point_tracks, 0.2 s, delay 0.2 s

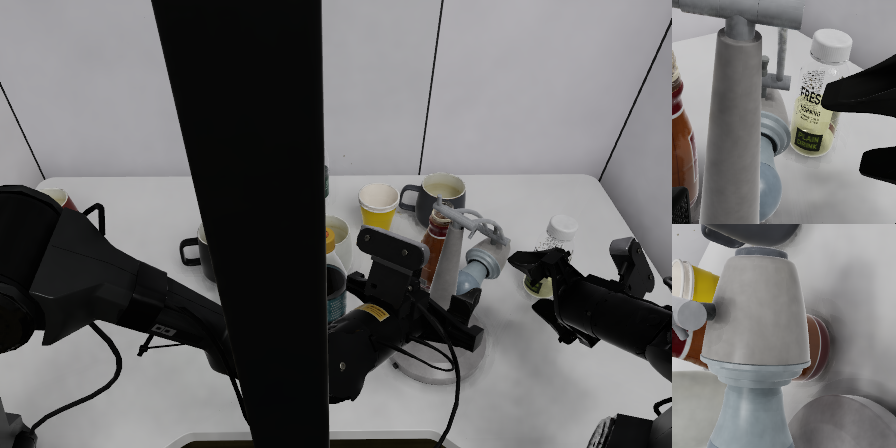R 267 80 698, -37 -20 91, 50 78 38, 81. L 125 71 600, 65 -25 72, 76 31 -57, 70. Camera 653, 0 -75 -66
0: (607.3, 314.1, 0.589)
1: (518.4, 254.7, 0.679)
2: (544.8, 309.4, 0.717)
10: (383.3, 325.4, 0.514)
11: (478.2, 300.3, 0.575)
12: (410.4, 270.7, 0.626)

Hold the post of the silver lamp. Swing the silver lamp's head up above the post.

0: (608.0, 312.1, 0.594)
1: (515.9, 253.4, 0.678)
2: (537.1, 309.1, 0.719)
10: (386.0, 345.8, 0.524)
11: (468.7, 311.0, 0.596)
12: (400.6, 281.2, 0.636)
